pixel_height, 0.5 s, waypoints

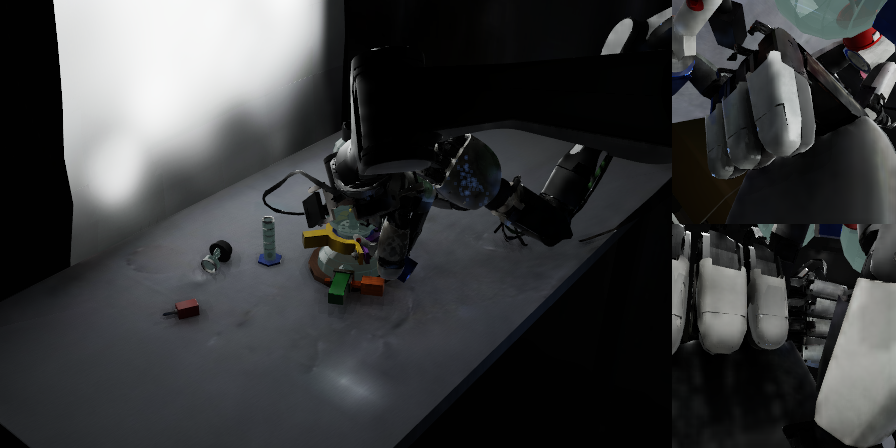R 93 588 1154, -93 34 12, 36 84 41, 31, tips 44 102 68, 46 45 74, 27 74 5, 40 74 -9, 51 73 -27. L 84 658 1009, 44 87 -20, 37 3 93, 34, tips 35 -103 70, 35 -42 72, 12 -75 5, 24 -76 -10, 38 -77 -26. Camera 737, 0 51 86, 100 0 0

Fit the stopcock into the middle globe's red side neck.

R396171147500499499469t500500500i500500500r500500500 L396262078500500500466t500500500l500500500
